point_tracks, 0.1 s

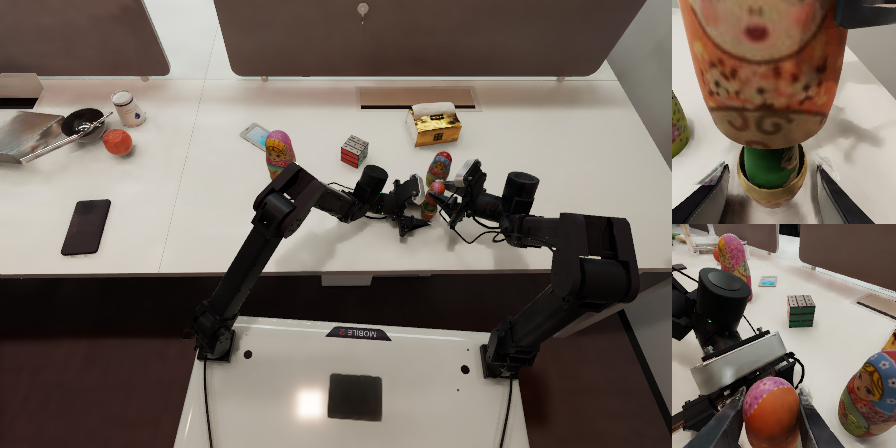R 245 -81 922, -78 -35 51, 59 -69 43, 34. L 236 -31 1012, 95 15 27, 1 85 -52, 65. Camera 866, 1 -51 -86
0: (487.4, 206.4, 0.861)
1: (432.6, 197.4, 0.910)
2: (443.3, 182.8, 0.934)
10: (383.8, 204.6, 0.979)
11: (427.8, 226.0, 0.989)
12: (423.5, 199.0, 1.034)

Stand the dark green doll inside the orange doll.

0: (487.1, 206.5, 0.862)
1: (434.0, 195.4, 0.916)
2: (442.1, 184.6, 0.933)
10: (386.1, 204.4, 0.978)
11: (430.4, 225.7, 0.987)
12: (426.0, 198.4, 1.031)
